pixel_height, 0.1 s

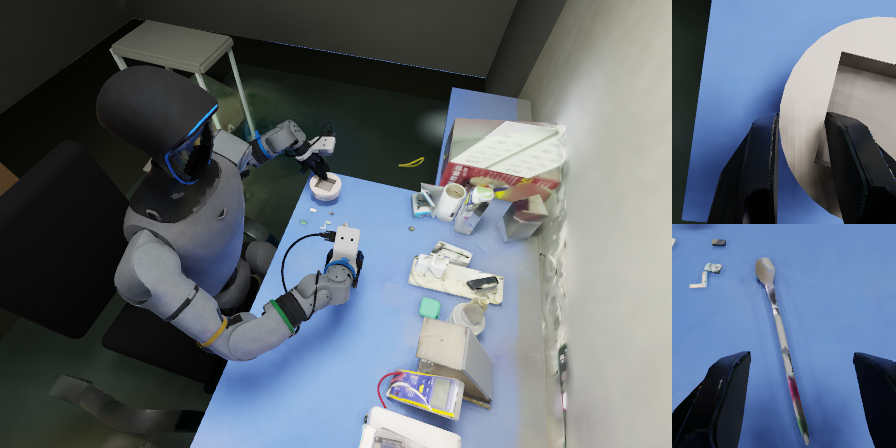R 33 692 396, 17 58 80, 98 0 -20, 46. L -24 716 668, 58 81 -10, -16 -1 -99, 20. Camera 782, 1 82 57, 100 -1 0

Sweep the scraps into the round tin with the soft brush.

R347254077497499501489 L326174065500500500480
